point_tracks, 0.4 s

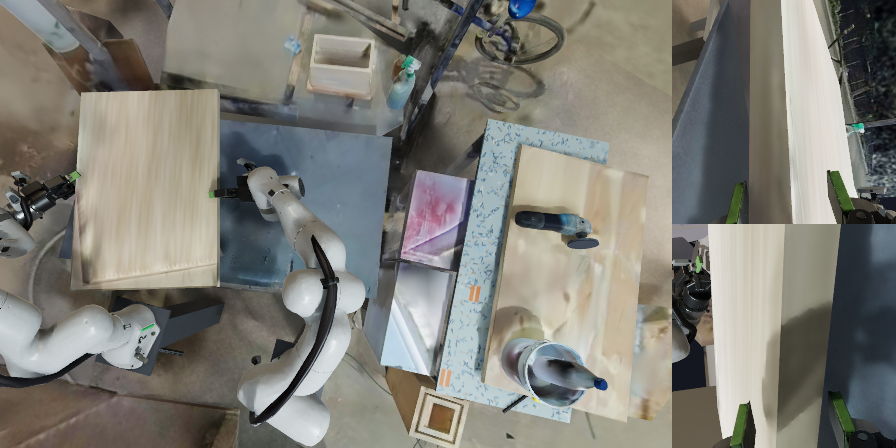R -440 -106 1254, -95 5 31, 31 -5 95, 53. L -943 -171 1254, 69 -63 37, 31 -21 -93, 56. Camera 1287, 0 -14 -99
0: (244.6, 192.5, 1.216)
1: (209.7, 194.9, 1.219)
2: (222.6, 195.5, 1.288)
10: (46.9, 197.1, 1.210)
11: (75.4, 174.0, 1.219)
12: (83.5, 180.9, 1.290)

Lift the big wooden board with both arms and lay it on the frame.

0: (244.8, 192.7, 1.218)
1: (210.1, 195.1, 1.222)
2: (222.9, 195.7, 1.291)
10: (49.0, 197.7, 1.217)
11: (77.6, 174.9, 1.228)
12: (85.3, 181.9, 1.298)
